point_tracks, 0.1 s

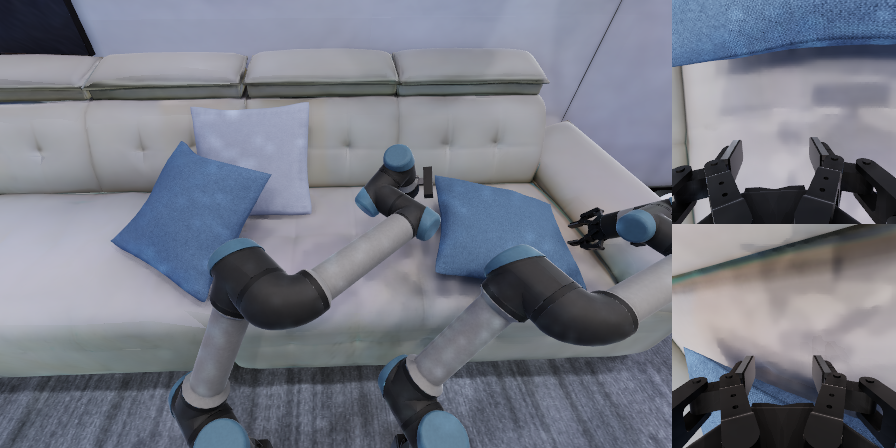R 786 33 1094, -30 24 92, -24 92 -32, 51. L 250 -64 1103, 31 38 87, -8 93 -37, 60. Camera 850, 0 -73 -69
0: (613.0, 225.5, 0.983)
1: (574.0, 224.2, 1.105)
2: (573.7, 244.1, 1.082)
10: (406.4, 188.0, 0.998)
11: (411.0, 215.9, 1.088)
12: (410.8, 194.2, 1.118)

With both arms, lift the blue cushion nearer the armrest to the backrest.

0: (611.4, 230.9, 0.981)
1: (573.3, 228.8, 1.103)
2: (572.4, 248.7, 1.081)
10: (409.8, 193.4, 1.008)
11: (414.2, 220.8, 1.097)
12: (414.5, 199.2, 1.126)
